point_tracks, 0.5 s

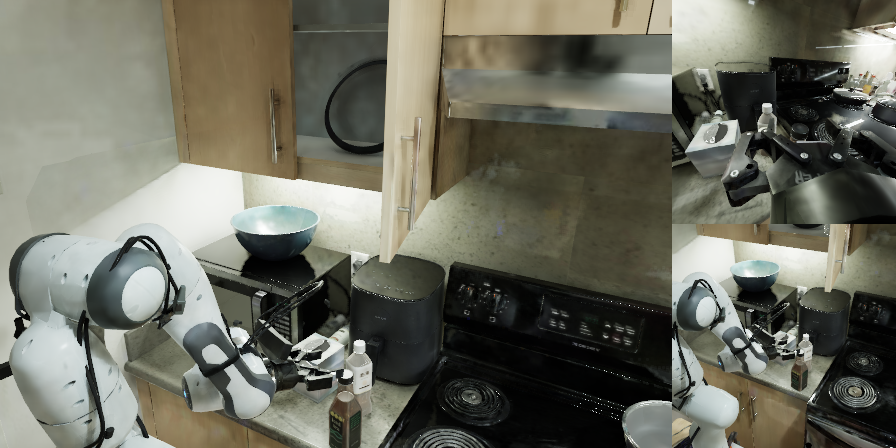R -9 323 1179, 83 -3 56, 55 23 -80, 89. Camera 965, 0 -94 -35
0: (287.0, 372.6, 1.111)
1: (320.0, 352.3, 1.222)
2: (345.5, 373.1, 1.135)

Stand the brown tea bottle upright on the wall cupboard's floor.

0: (273.3, 433.1, 1.109)
1: (305.8, 405.8, 1.222)
2: (331.5, 432.7, 1.139)
